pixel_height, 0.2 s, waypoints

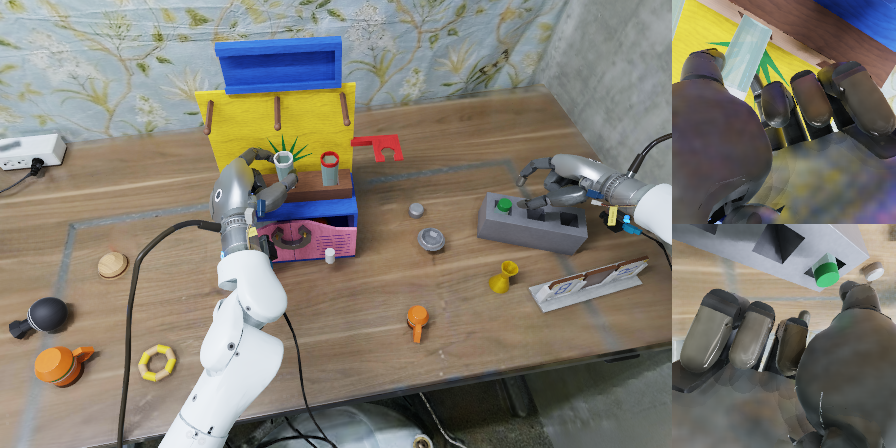R 373 670 545, -48 87 11, -22 0 -97, 41, tips -56 -135 236, -55 -187 237, -22 -139 139, -2 -145 133, 13 -153 127. L -90 563 518, 55 49 68, -77 -3 64, 28, tips -52 151 217, -53 192 218, -21 150 135, -3 156 125, 14 163 110. Camera 793, 0 82 58, 100 0 0

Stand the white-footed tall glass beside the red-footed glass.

R524194123500500500503t500499500i500501500 L284172219500500501472i500500500r500500500
